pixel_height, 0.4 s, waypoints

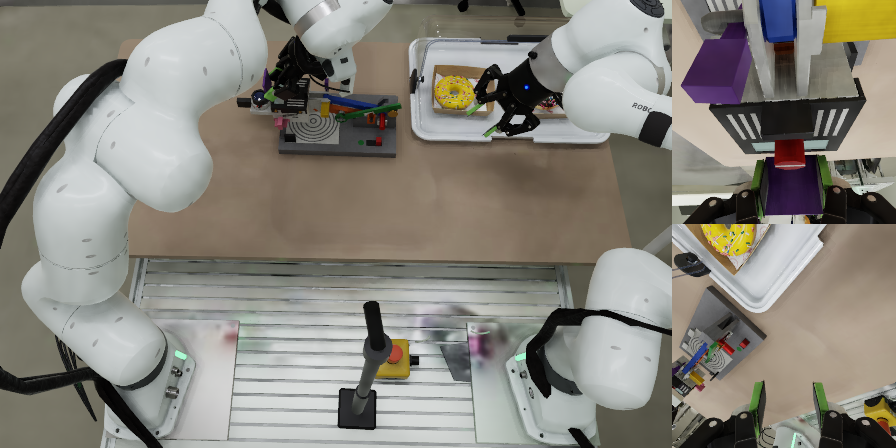R 279 851 609, -42 91 6, 60 33 -73, 48. L -140 916 746, -62 78 2, -5 -1 -100, 47. Camera 1051, 0 91 42, 100 0 0

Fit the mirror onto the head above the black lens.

R481120200500500500501 L269086136499500468460
